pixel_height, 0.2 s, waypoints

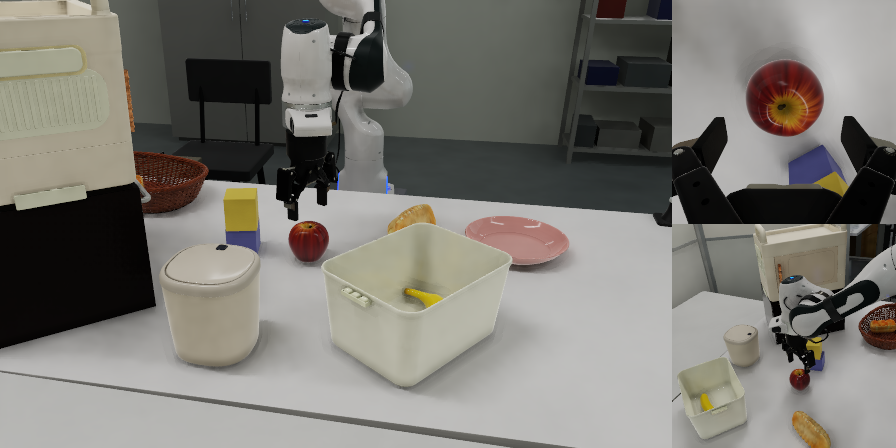R -52 445 1045, 0 100 0, -58 0 -82, 88. Camera 542, 0 41 91, 100 0 0

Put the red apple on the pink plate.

R308225072500500500500
